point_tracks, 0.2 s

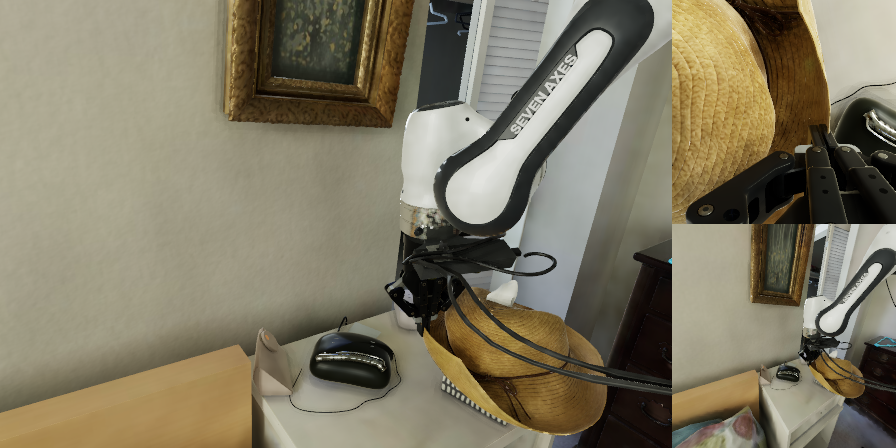R 140 164 686, 2 93 38, -97 11 -21, 4. Camera 503, 6 -94 -34
0: (428.1, 259.5, 0.641)
1: (430.4, 325.6, 0.688)
2: (416.5, 328.0, 0.683)

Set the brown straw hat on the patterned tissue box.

0: (427.7, 259.4, 0.639)
1: (434.5, 324.9, 0.689)
2: (411.6, 328.8, 0.680)
